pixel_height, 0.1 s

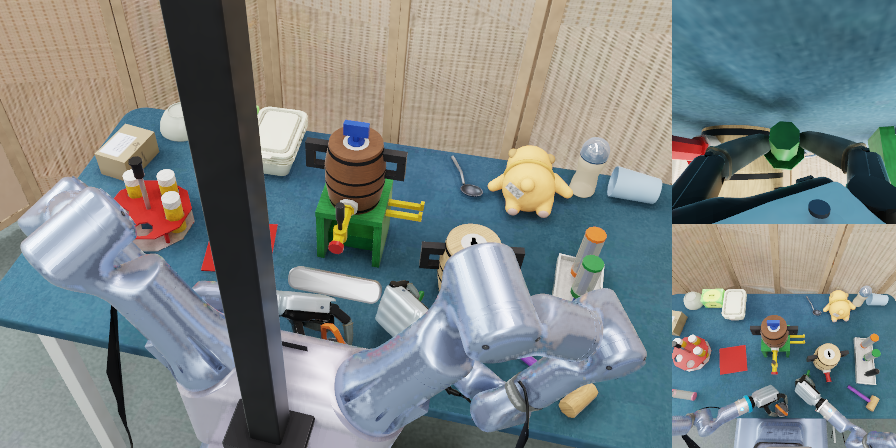R 144 1023 749, 40 62 68, -86 0 51, 19, tips 3 77 130, 5 121 137, -7 87 84, -25 86 81, -44 91 80. L -8 1003 648, 45 55 -70, 82 5 57, 55, tips -1 57 138, 0 133 146, 11 83 87, 29 84 82, 48 90 80. Camera 1050, 0 72 69, 100 0 0

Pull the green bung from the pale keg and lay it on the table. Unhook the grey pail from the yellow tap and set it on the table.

R412313024500500500490t500500500 L331352044500500500484t500500500i500500500
